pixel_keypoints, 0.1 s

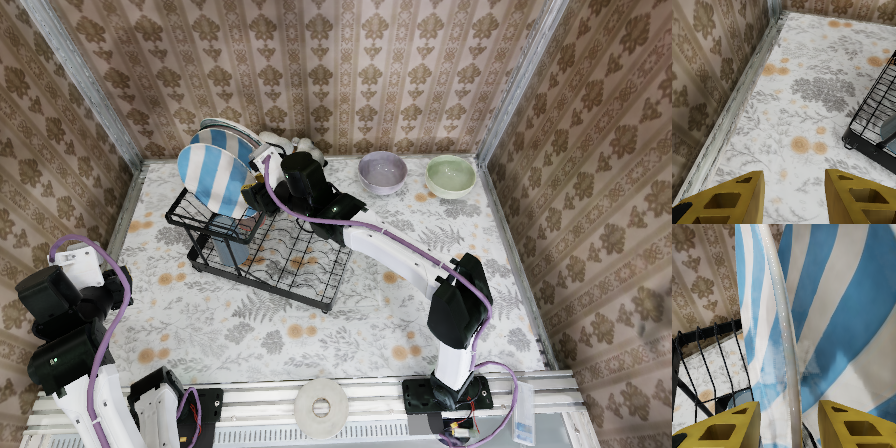R -178 -85 786, -79 -28 55, 58 -63 52, 27. L -441 100 714, -29 -35 89, 94 -28 20, 30. Camera 924, 1 -56 -83

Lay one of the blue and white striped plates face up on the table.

R460461494416444505422437487 L256628500287572499263582501
